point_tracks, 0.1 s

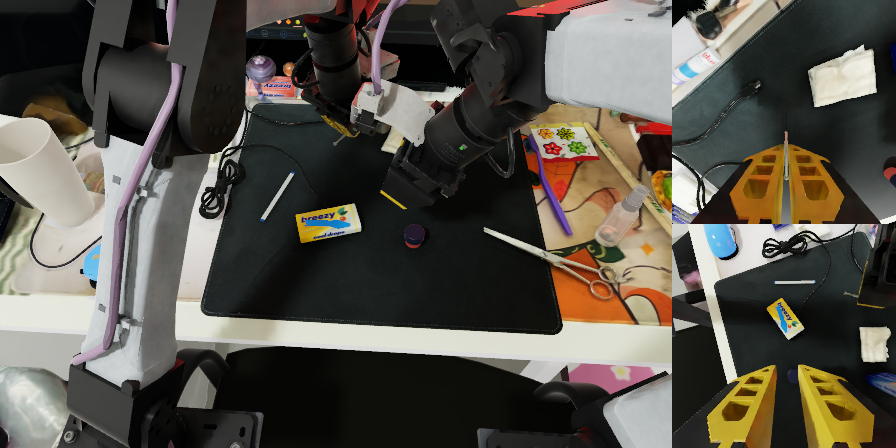R 69 -49 541, -46 35 81, 37 -76 54, 21. L 18 -143 699, 14 49 86, 78 48 -40, 3. Camera 544, -4 -58 -81
0: (468.6, 127.1, 0.444)
1: (390.4, 194.6, 0.530)
2: (401.3, 169.1, 0.552)
10: (336.4, 64.3, 0.596)
11: (354.2, 130.7, 0.694)
12: (341.7, 124.3, 0.704)

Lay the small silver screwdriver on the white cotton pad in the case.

0: (468.6, 127.2, 0.444)
1: (390.4, 194.6, 0.530)
2: (401.4, 168.8, 0.552)
10: (309.2, 60.9, 0.580)
11: (329.9, 126.5, 0.682)
12: (318.1, 122.3, 0.689)
